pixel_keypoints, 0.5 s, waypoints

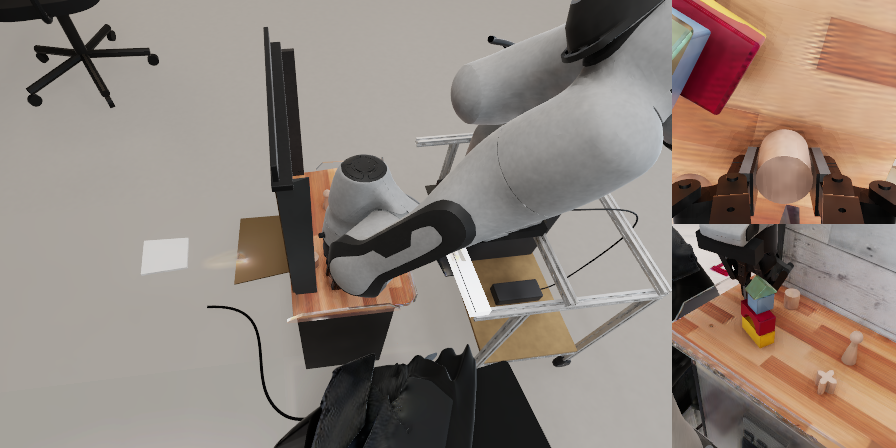R -4 112 891, -14 60 79, 34 78 -53, 27. Camera 819, 1 -57 -82

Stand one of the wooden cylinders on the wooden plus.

R506485440495538435501548452
